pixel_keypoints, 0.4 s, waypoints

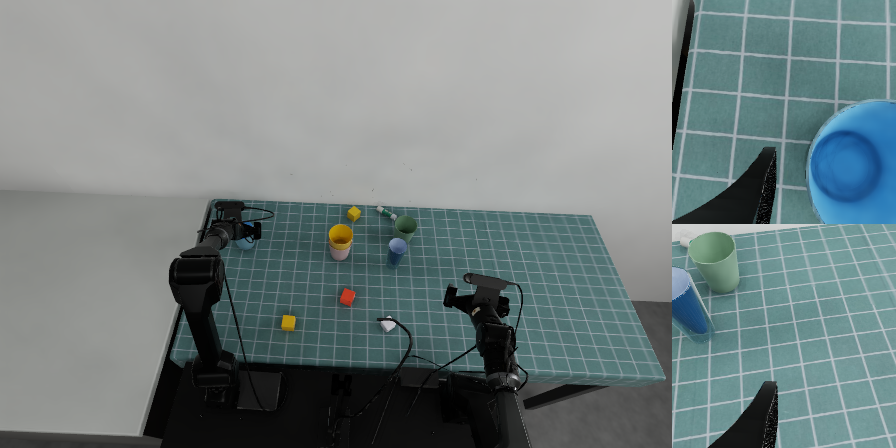R 353 178 945, 13 -24 96, 98 18 -9, 99. L -315 23 1200, -4 4 100, 100 0 4, 100. Camera 1086, 3 -57 -82

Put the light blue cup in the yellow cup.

R646634500610595500659608500 L397508499425509499389508500
